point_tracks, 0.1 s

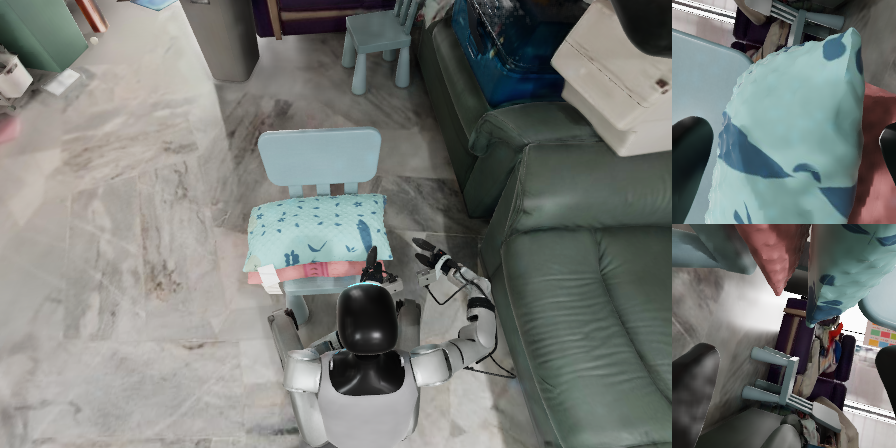R 250 74 1129, -66 -45 60, -26 -61 -75, 78. L 120 99 1085, 21 -81 55, 23 58 78, 77. Camera 1418, -3 -53 -85
0: (449.8, 268.5, 1.057)
1: (418.5, 256.7, 1.166)
2: (415.4, 238.8, 1.093)
10: (369.8, 294.5, 1.019)
11: (378.8, 265.6, 1.123)
12: (373.9, 248.7, 1.047)

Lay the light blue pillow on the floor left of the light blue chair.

0: (451.2, 265.6, 1.047)
1: (419.4, 252.1, 1.154)
2: (417.1, 234.7, 1.078)
10: (370.0, 291.6, 1.025)
11: (378.4, 263.1, 1.129)
12: (373.4, 246.1, 1.054)
